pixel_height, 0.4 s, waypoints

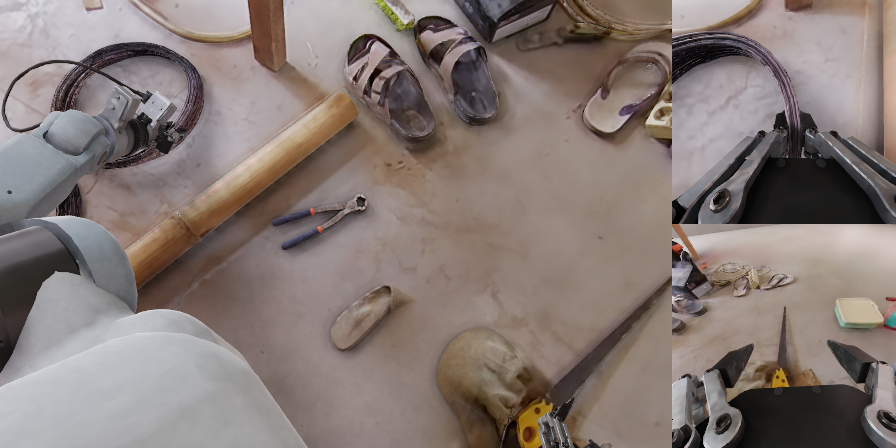R 372 973 4, 57 58 58, 71 0 -70, 101. L -293 1174 550, 36 82 45, 78 0 -63, 11. Camera 1202, 0 96 29, 100 0 0

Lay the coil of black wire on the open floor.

L182134017499500501532
